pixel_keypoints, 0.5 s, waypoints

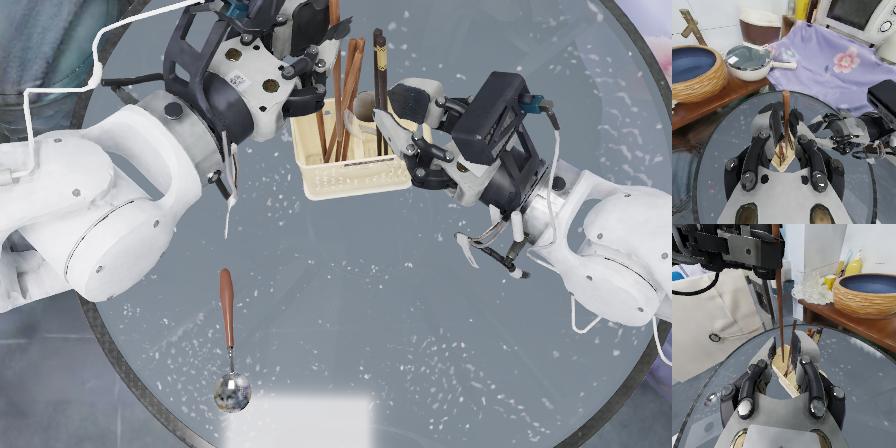R 48 -106 701, -83 -54 16, 56 -77 29, 21. L -4 -158 623, 68 -62 40, 73 63 -26, 7. Camera 943, 0 -22 -97

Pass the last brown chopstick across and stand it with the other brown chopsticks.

R724501484591414497652329509 L398375605504269600488250596
